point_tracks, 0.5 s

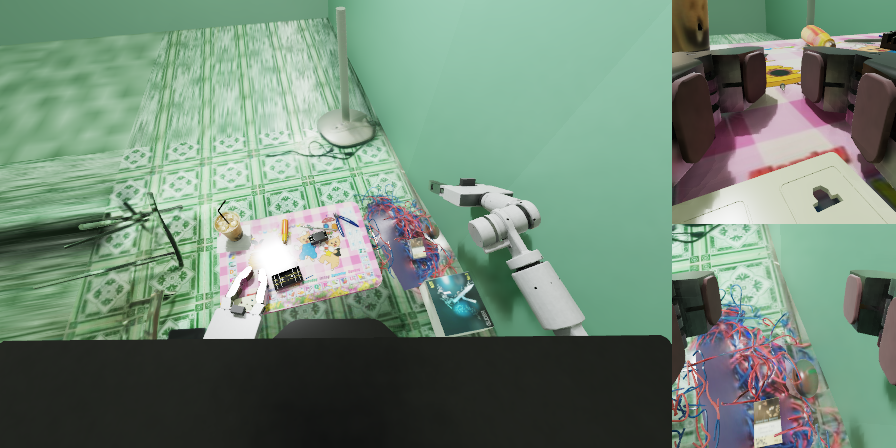R 421 -149 1036, 0 -29 96, 100 1 1, 101. L -286 170 990, 16 -80 58, 99 16 -6, 35. Base. Camera 958, 0 -51 -86
0: (461.2, 190.1, 0.921)
1: (431.3, 184.4, 1.035)
2: (463.2, 184.9, 1.036)
10: (245.0, 303.1, 0.920)
11: (264.3, 272.4, 0.989)
12: (249.5, 269.8, 0.992)
base: (0.000, 0.000, 0.000)

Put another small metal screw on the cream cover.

10: (245.9, 301.3, 0.924)
11: (264.0, 270.7, 0.993)
12: (251.2, 268.4, 0.995)
